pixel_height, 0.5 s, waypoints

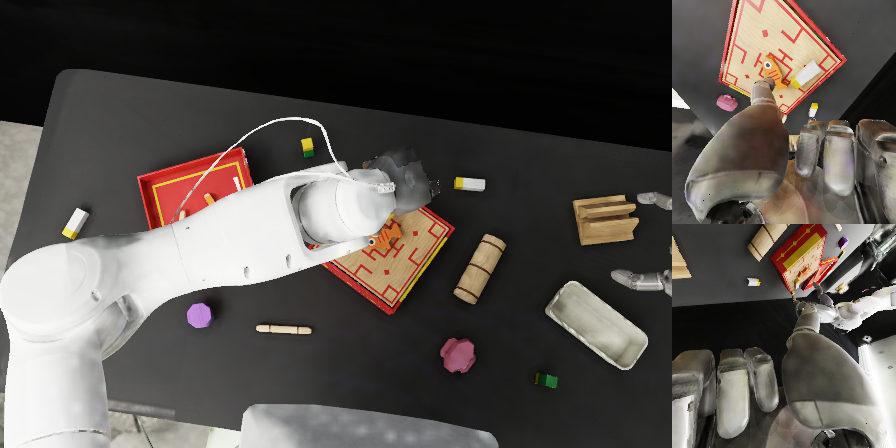R 407 792 125, -59 76 25, -40 -1 -92, 96, tips -63 -41 197, -66 -156 195, -26 -77 96, -8 -80 90, 10 -87 79. L 89 885 203, -9 99 10, 73 0 69, 88, tips -59 48 196, -62 151 196, -25 79 99, -6 81 93, 14 87 84. Camera 1030, 0 98 19, 100 0 0

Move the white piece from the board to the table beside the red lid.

R636244238500500500500 L392208118500501500459t508520500i511475501
